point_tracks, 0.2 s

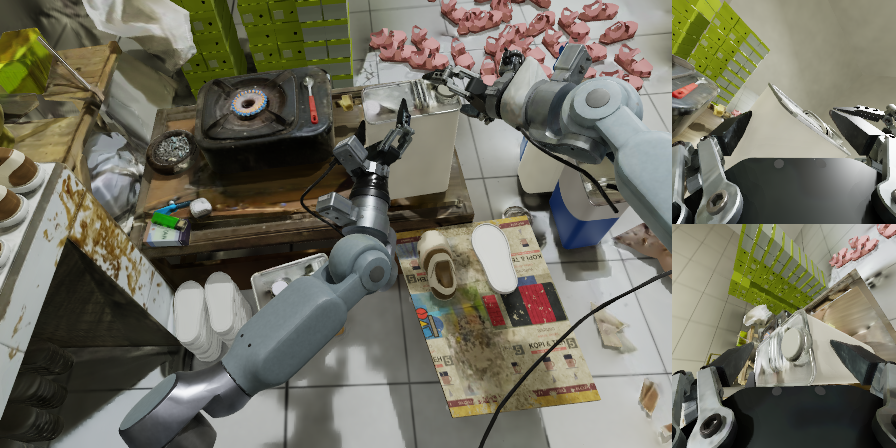R 185 -236 833, -54 -32 78, 70 35 63, 101. L 85 -205 837, 16 -91 37, 63 -20 -75, 101. Camera 1166, -9 -53 -84
0: (493.1, 99.6, 0.740)
1: (419.5, 73.7, 0.795)
2: (457.2, 109.2, 0.871)
10: (374.6, 167.9, 0.792)
11: (408.2, 96.5, 0.791)
12: (360.6, 122.4, 0.883)

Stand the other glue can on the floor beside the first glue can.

0: (476.8, 98.1, 0.723)
1: (400.5, 71.9, 0.770)
2: (438.5, 107.3, 0.852)
10: (385.0, 167.8, 0.767)
11: (422.7, 94.0, 0.759)
12: (373.0, 118.0, 0.853)
